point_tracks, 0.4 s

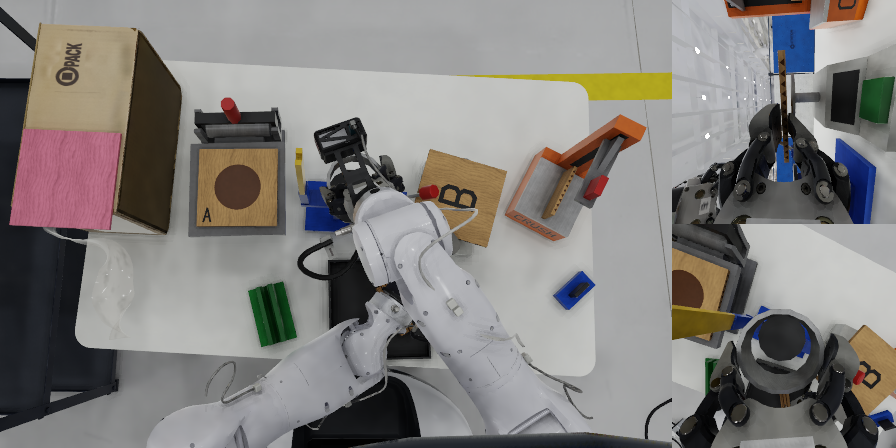R 29 -70 806, -20 -39 90, 94 -35 6, 102. L 190 16 869, 61 -78 13, -1 16 99, 7. Camera 983, 0 -17 -99
0: (374.4, 207.2, 0.698)
1: (318.3, 193.3, 0.802)
2: (389.2, 167.5, 0.809)
10: (405.0, 288.7, 0.853)
11: (444.2, 234.4, 0.883)
12: (447.7, 232.1, 0.856)

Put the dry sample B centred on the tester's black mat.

0: (374.4, 207.4, 0.698)
1: (330.1, 189.1, 0.803)
2: (377.5, 171.8, 0.808)
10: (404.8, 325.6, 0.841)
11: (442.4, 267.5, 0.869)
12: (445.2, 266.4, 0.847)
